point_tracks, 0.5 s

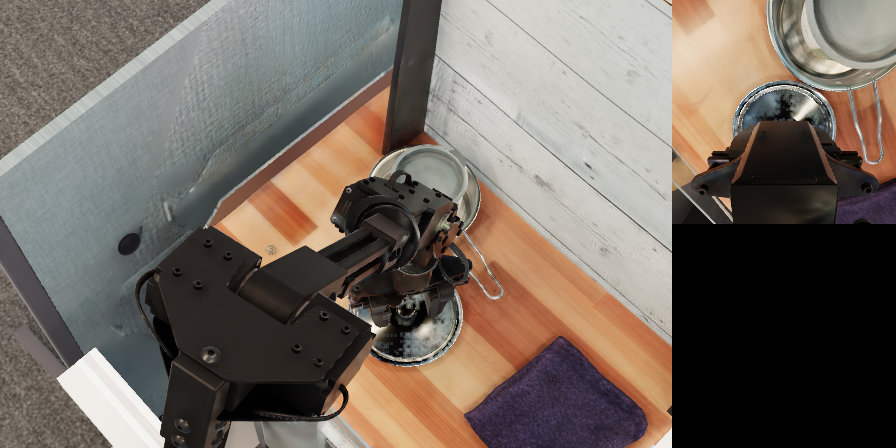R 58 66 900, 0 46 89, 97 -20 10, 33. Camera 852, 0 -46 -89
0: (415.7, 238.6, 0.794)
1: (375.0, 310.8, 0.897)
2: (437.4, 297.3, 0.903)

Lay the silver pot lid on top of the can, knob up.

0: (415.7, 238.9, 0.794)
1: (389.2, 308.1, 0.899)
2: (423.3, 300.7, 0.902)
